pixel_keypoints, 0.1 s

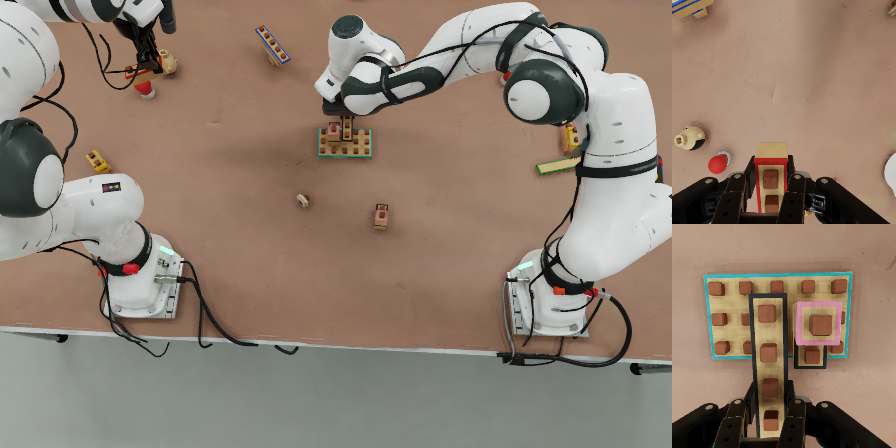R 34 -320 1283, 2 31 95, -100 -2 2, 32. L -427 -381 1045, 0 36 93, 20 91 -35, 32. Camera 1138, -1 -36 -93

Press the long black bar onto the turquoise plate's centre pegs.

R510301509512337509506336508 L300203500322266505321257495
